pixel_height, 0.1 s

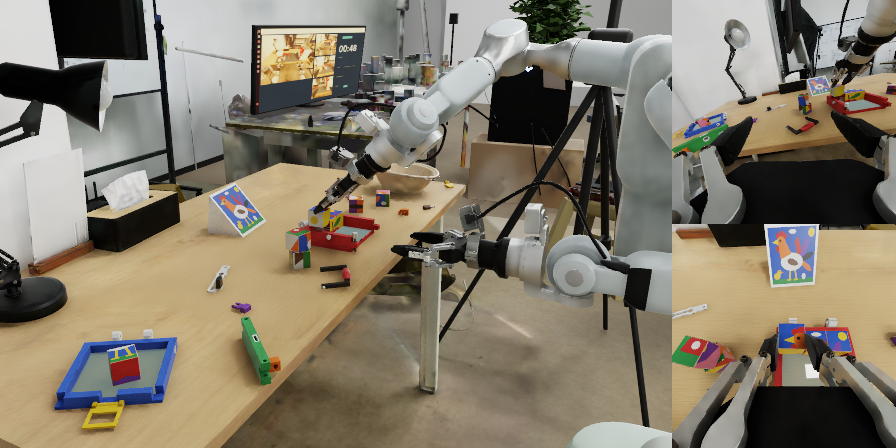R -33 400 1233, -64 70 30, 42 -1 91, 37. L 114 369 942, -90 3 44, 44 10 89, 98. Camera 484, 0 33 94, 100 0 0

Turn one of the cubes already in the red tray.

R322208082500500500489
